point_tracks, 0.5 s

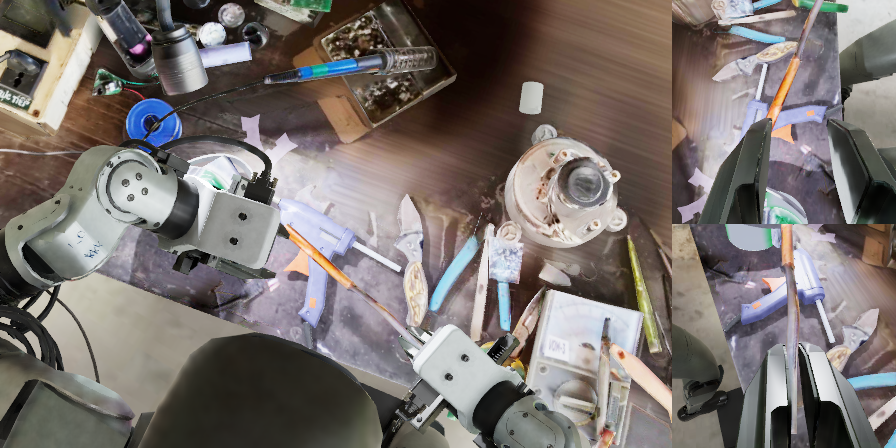R 70 106 897, -60 -45 66, 67 -73 11, 5. L -57 26 865, 66 34 67, -35 93 -12, 31. Camera 1017, 0 -15 -99
0: (506.2, 414.7, 0.818)
1: (403.1, 349.7, 0.896)
2: (421.4, 329.0, 0.899)
10: (166.5, 205.1, 0.784)
11: (261.0, 279.9, 0.861)
12: (281.8, 226.4, 0.868)

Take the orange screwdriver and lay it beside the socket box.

0: (504.8, 398.6, 0.807)
1: (397.1, 340.0, 0.884)
2: (410.2, 322.4, 0.887)
10: (183.3, 202.2, 0.785)
11: (266.6, 282.8, 0.865)
12: (291.2, 231.8, 0.872)
